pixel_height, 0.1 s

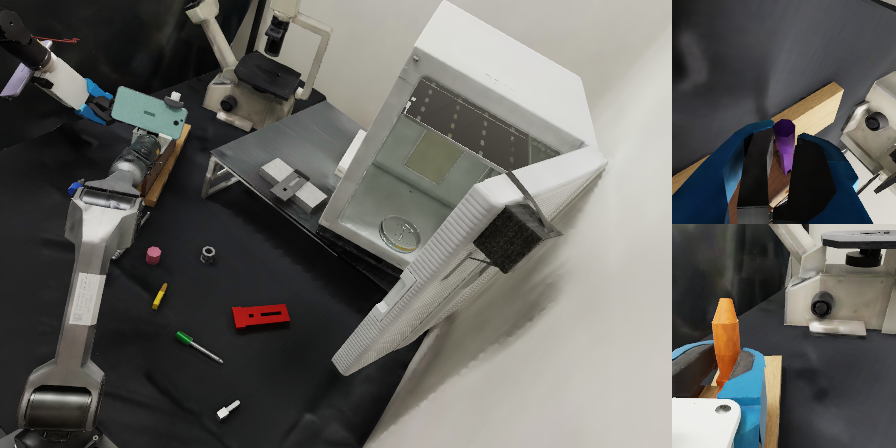R -169 764 1037, 7 18 98, 100 0 -7, 21. L -299 789 1014, 53 73 43, 10 -56 82, 14. Camera 867, 26 66 71, 93 -37 0

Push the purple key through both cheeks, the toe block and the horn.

R167120101500499500482 L112116078500500500486
